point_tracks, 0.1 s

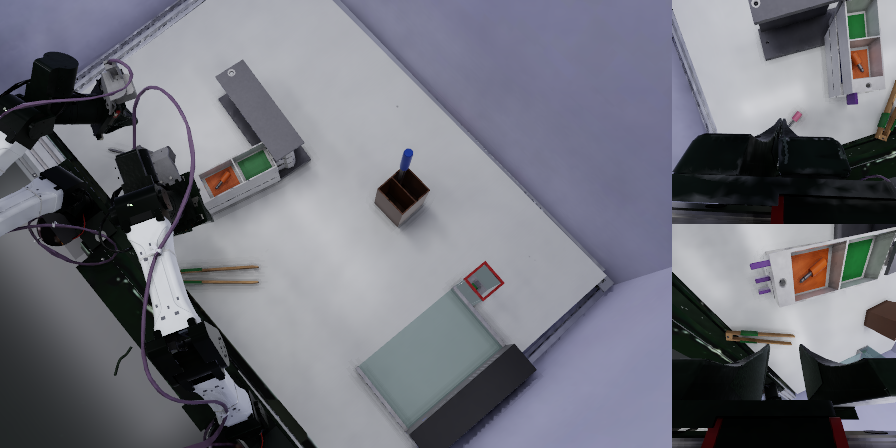R -274 -8 1235, 17 -9 98, 91 -36 -19, 44. L -413 -213 1269, 71 -11 69, 36 91 -22, 0. Camera 1356, 0 -23 -97
0: (171.6, 225.3, 1.117)
1: (183.5, 225.9, 1.241)
2: (211.6, 214.1, 1.229)
10: (74.0, 118.9, 1.185)
11: (134.6, 123.4, 1.267)
12: (131.7, 114.8, 1.271)

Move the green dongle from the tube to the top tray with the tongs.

0: (170.7, 233.1, 1.122)
1: (179.4, 242.1, 1.245)
2: (207.3, 220.9, 1.238)
10: (74.0, 118.9, 1.185)
11: (134.5, 123.3, 1.266)
12: (131.7, 114.8, 1.271)
